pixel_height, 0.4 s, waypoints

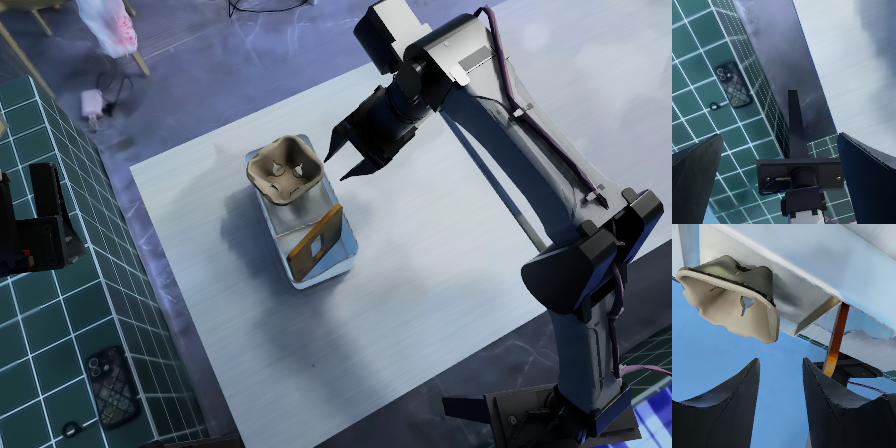R 7 575 311, -41 91 4, 67 33 -67, 32. L -330 464 145, -5 89 45, 99 0 12, 87. Camera 762, 0 94 35, 100 0 0

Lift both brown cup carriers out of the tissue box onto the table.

R327168172496504503499
